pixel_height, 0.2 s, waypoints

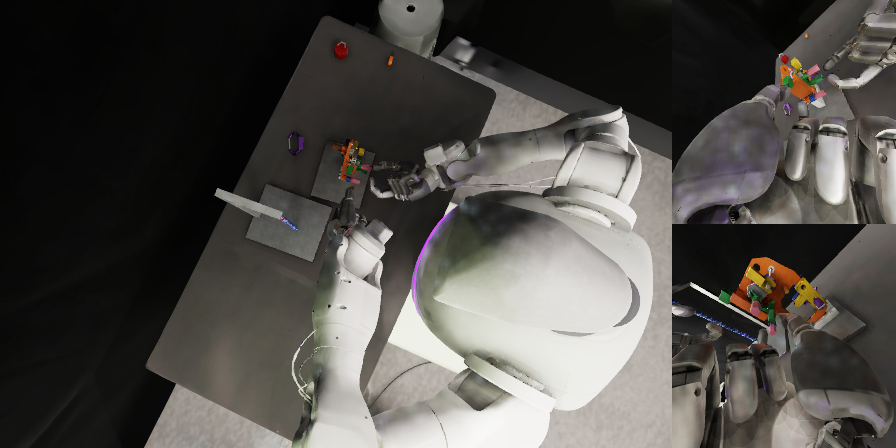R 100 951 223, -93 -18 32, 29 16 94, 23, tips -51 -71 198, -48 -100 197, -29 -70 100, -9 -76 95, 8 -85 85. L 36 859 155, 28 32 91, -9 95 -31, 23, tips -45 81 193, -43 110 192, -23 78 97, -4 79 90, 17 85 83. Camera 1089, 0 100 9, 100 0 0

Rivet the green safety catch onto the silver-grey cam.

R373173138500500500502t500499500i500501500 L351193230500500500502t500501500i500500500m500500500
